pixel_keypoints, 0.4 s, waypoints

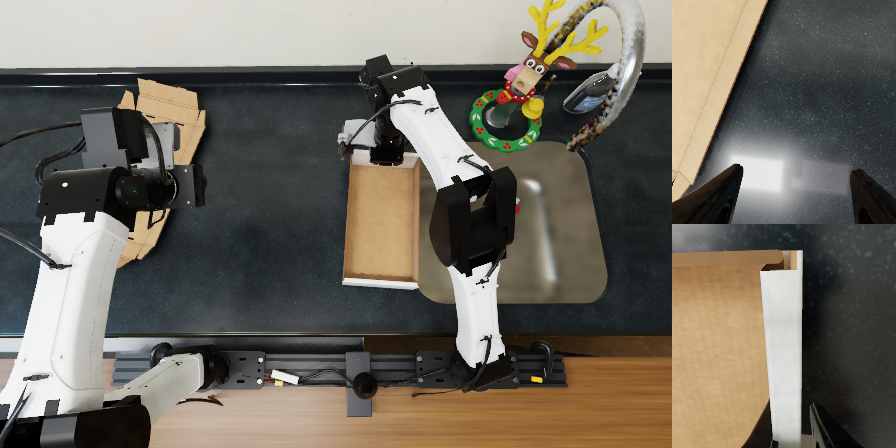R 105 -150 803, 2 26 97, 7 -96 25, 17. L -266 -70 632, 0 -16 99, 100 -1 -1, 60. Camera 780, -1 -26 -96

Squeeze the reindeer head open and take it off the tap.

R549354484543411485543383488 L315447500373440500327441500
